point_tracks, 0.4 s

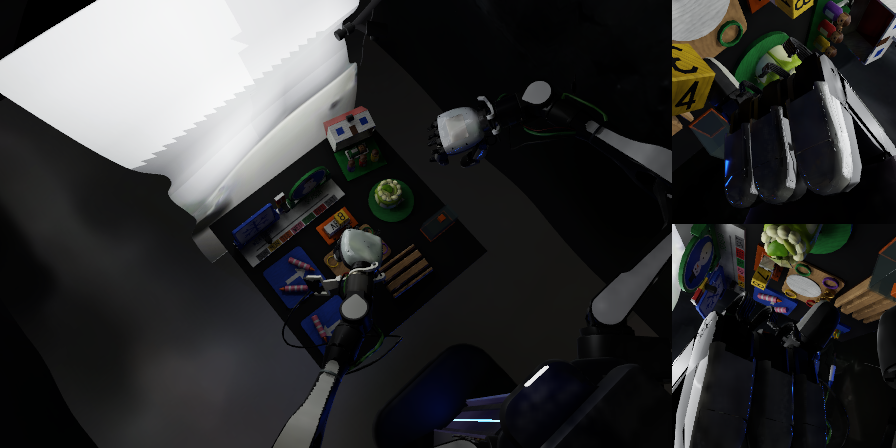R 270 -140 1322, -3 81 58, 100 5 -2, 25, tips 40 96 67, 43 46 72, 23 74 5, 38 72 -9, 49 71 -26. L 48 97 1330, 32 30 90, 8 -95 29, 25, tips 34 -98 74, 34 -46 75, 17 -76 7, 31 -76 -4, 42 -79 -24. Camera 1392, 0 -28 -96
0: (462.7, 113.7, 1.252)
1: (444.8, 161.9, 1.323)
2: (464.5, 162.8, 1.322)
3: (0.040, 0.096, 0.067)
4: (0.043, 0.046, 0.072)
5: (0.023, 0.074, 0.005)
6: (0.038, 0.072, -0.009)
7: (0.049, 0.071, -0.026)
10: (340.6, 252.6, 1.223)
11: (357.7, 256.7, 1.337)
12: (356.3, 275.7, 1.324)
13: (0.034, -0.098, 0.074)
14: (0.034, -0.046, 0.075)
15: (0.017, -0.076, 0.007)
16: (0.031, -0.076, -0.004)
17: (0.042, -0.079, -0.024)

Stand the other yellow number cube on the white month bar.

0: (462.7, 113.8, 1.252)
1: (444.0, 161.9, 1.323)
2: (465.3, 162.8, 1.322)
4: (0.043, 0.047, 0.072)
10: (330.0, 235.9, 1.225)
11: (345.8, 238.9, 1.341)
12: (348.9, 251.4, 1.332)
